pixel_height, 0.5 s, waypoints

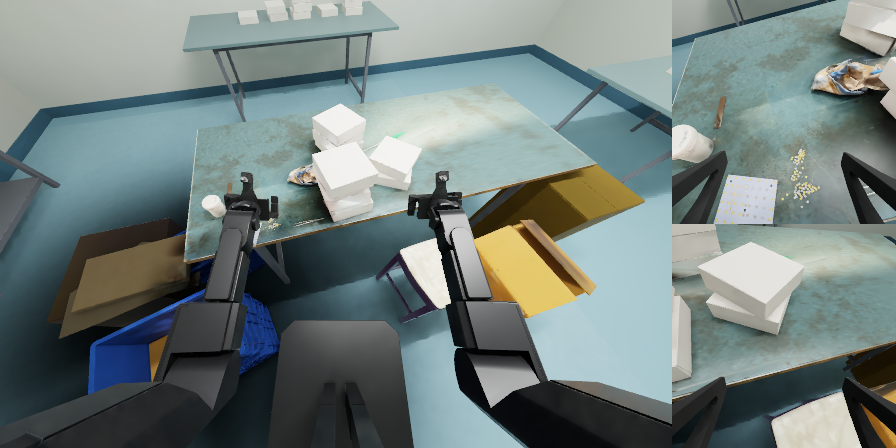R 296 513 395, 10 52 85, 99 -13 -3, 99. L -251 518 390, -11 54 83, 99 14 4, 99. Base. Camera 672, 0 87 50, 100 0 0

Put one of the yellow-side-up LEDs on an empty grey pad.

R428197158 B526497493
